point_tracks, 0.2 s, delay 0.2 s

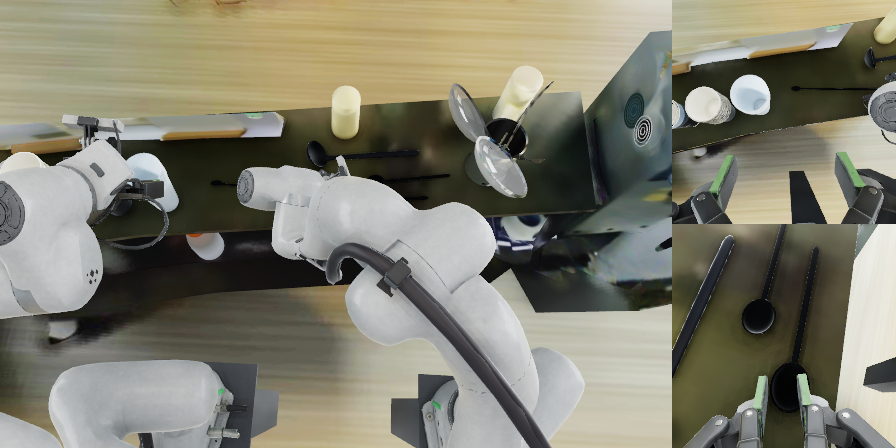R 30 -65 1252, 62 2 78, 35 89 -30, 32. L -359 -70 862, 2 -18 98, 100 6 -1, 91. Camera 1188, 1 -33 -94
0: (317.2, 194.9, 1.158)
1: (344.4, 189.4, 1.259)
2: (351.6, 207.2, 1.244)
10: (96.8, 191.5, 0.744)
11: (162.2, 185.7, 0.862)
12: (99.2, 182.1, 0.863)

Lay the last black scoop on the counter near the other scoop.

0: (317.2, 191.4, 1.137)
1: (345.0, 186.6, 1.239)
2: (352.3, 204.7, 1.222)
10: (96.8, 191.5, 0.744)
11: (162.3, 185.7, 0.862)
12: (99.2, 182.1, 0.863)
